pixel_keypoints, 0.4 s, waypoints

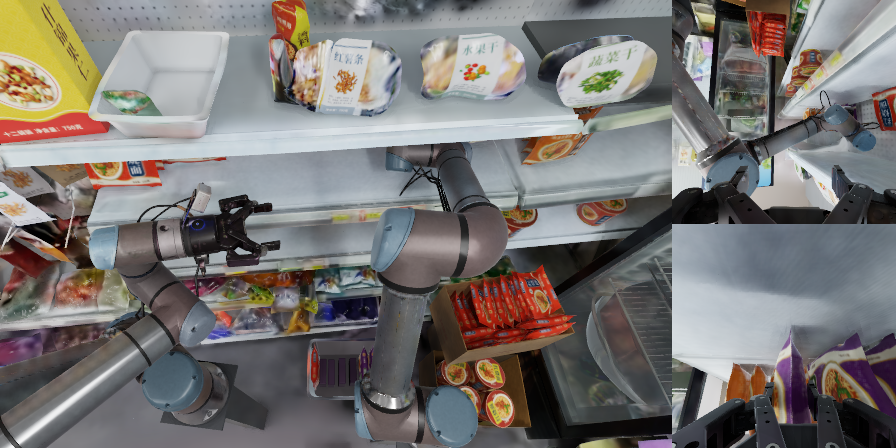R 410 -286 1091, 87 3 49, -25 -83 50, 38. L -120 1 732, 95 -14 27, -26 -83 50, 87. Camera 2042, 3 -52 -85

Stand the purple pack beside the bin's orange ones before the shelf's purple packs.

R607347506637361515633353497 L379514500436468502446537498
